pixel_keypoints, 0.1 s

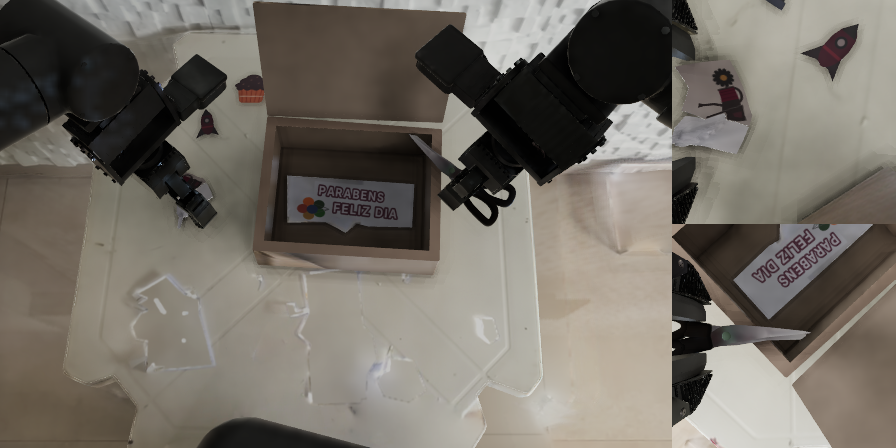R 162 -54 797, -10 17 98, 72 -67 19, 27. L -221 -34 894, 1 31 95, 78 60 -20, 76. Camera 843, -1 -31 -95

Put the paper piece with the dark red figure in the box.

R637385502596448501614412501 L317414502363492503319439500
